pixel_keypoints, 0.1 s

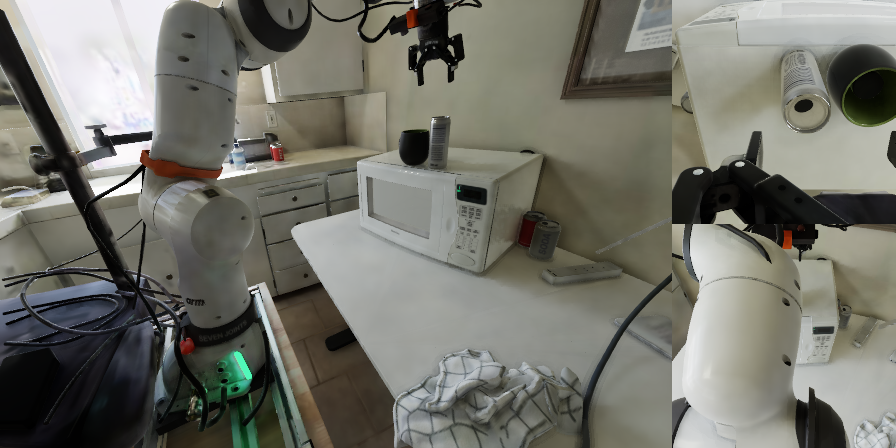R 282 -396 750, 27 79 54, -64 -28 72, 88. Camera 537, -9 -90 -42

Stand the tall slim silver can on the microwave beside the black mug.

R598217502619288501584294501
